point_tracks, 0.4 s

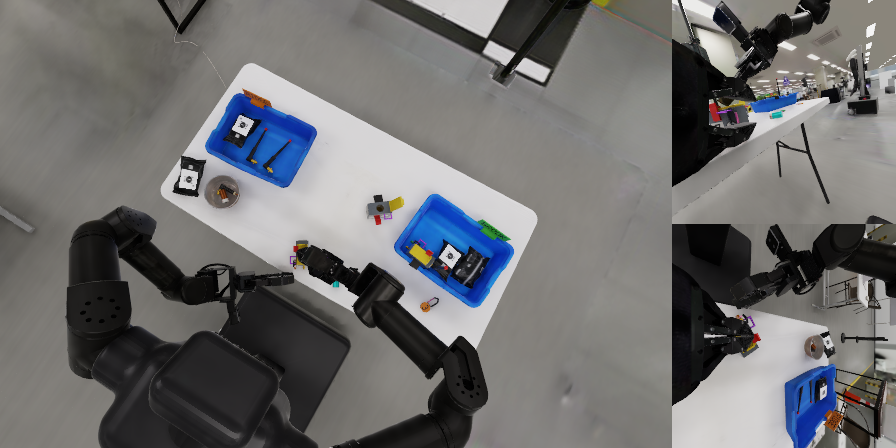R -106 92 1060, -62 -23 75, 49 -86 14, 0. L -144 172 1086, 98 -5 18, -18 -2 98, 42. Camera 1152, 0 -17 -98
0: (325.0, 266.1, 0.970)
1: (300.3, 256.5, 1.059)
2: (303.5, 250.9, 1.062)
10: (251.9, 281.1, 1.064)
11: (290.1, 276.3, 1.116)
12: (291.1, 279.6, 1.056)

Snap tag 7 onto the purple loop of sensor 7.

0: (325.4, 267.3, 0.974)
1: (301.1, 257.9, 1.064)
2: (304.4, 252.3, 1.067)
10: (251.9, 281.1, 1.064)
11: (290.2, 276.3, 1.116)
12: (291.2, 279.6, 1.055)
